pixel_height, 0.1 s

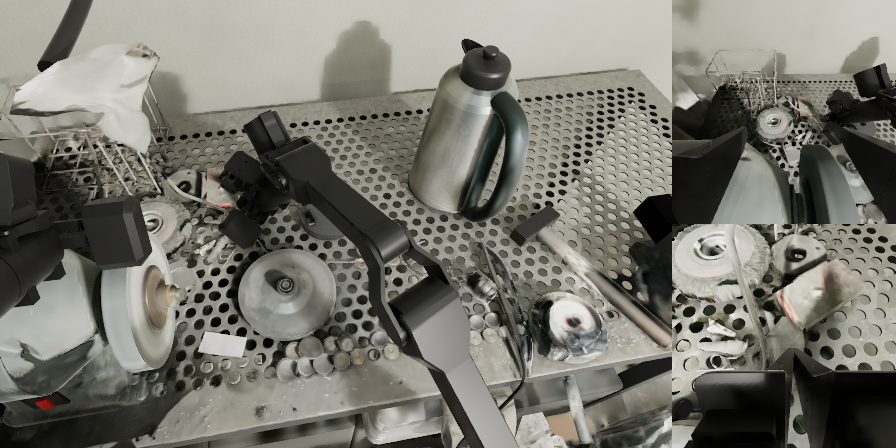R -161 622 465, -56 79 26, 42 0 91, 0. L -271 352 253, -11 56 82, 99 -1 14, 86. Camera 666, 1 82 57, 100 -1 0

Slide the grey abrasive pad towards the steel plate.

R244210042500501501502 L073216314500500500500
